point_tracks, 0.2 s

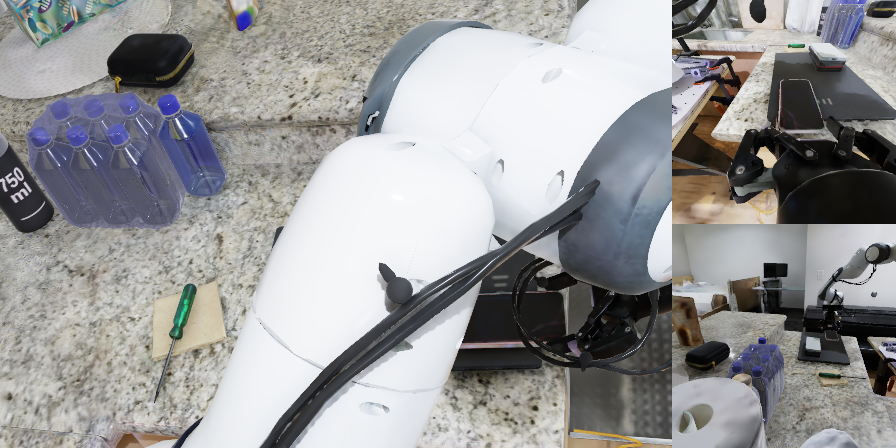R 249 111 911, -75 38 54, 13 -72 68, 88. Camera 789, -24 -68 -69
0: (644.5, 283.7, 0.846)
1: (549.2, 356.3, 0.874)
2: (543.8, 282.9, 0.948)

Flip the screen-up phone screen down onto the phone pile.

0: (645.8, 283.9, 0.848)
1: (551.3, 356.7, 0.878)
2: (545.9, 282.9, 0.951)
